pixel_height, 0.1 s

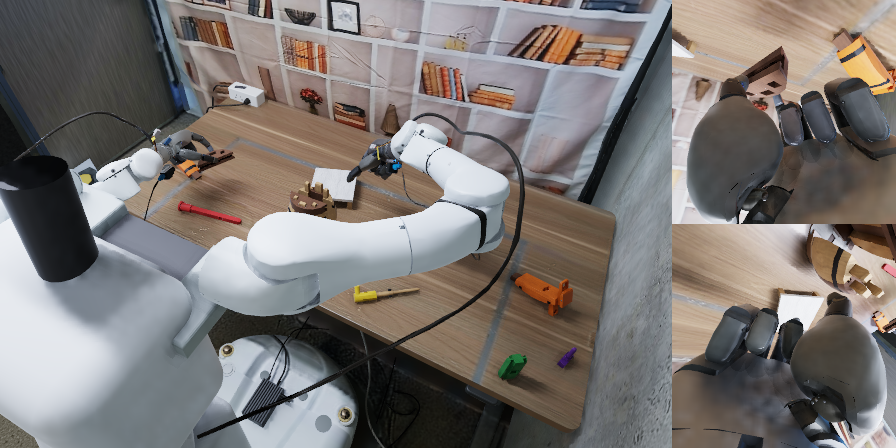R 57 782 899, -50 85 -16, -41 -40 -82, 52, tips -66 -133 233, -64 -197 232, -28 -136 138, -7 -141 132, 7 -152 120. L -371 825 1041, 57 79 22, -45 8 89, 41, tips -68 142 221, -69 196 222, -32 148 126, -15 158 120, 5 162 111. Camera 965, 0 73 68, 100 0 0

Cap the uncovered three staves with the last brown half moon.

R357183166498501502503t500500500i500500500 L222155155502509499459t500500500i500499500m500500500l500500500
